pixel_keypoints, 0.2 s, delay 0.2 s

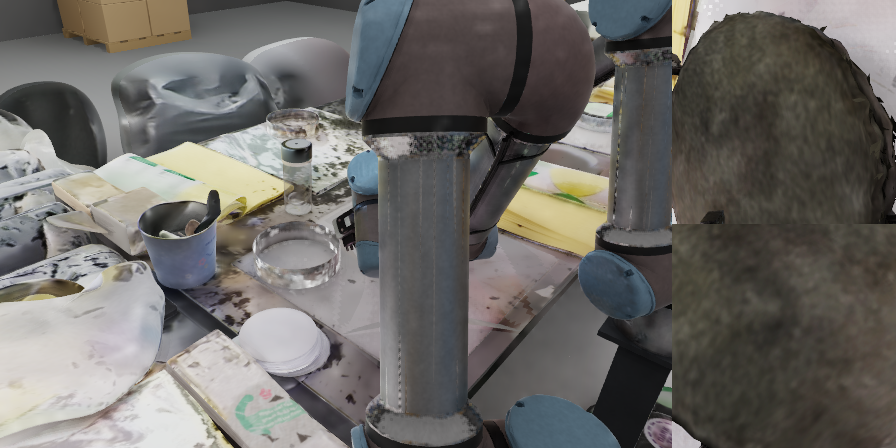R 222 -10 1235, -16 94 30, -83 -29 47, 87. L 116 27 1112, 20 36 91, -25 92 -30, 88. Camera 669, 1 -86 -52

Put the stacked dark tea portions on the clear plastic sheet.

R610459463622546462576522466 L552536455553600460564526460
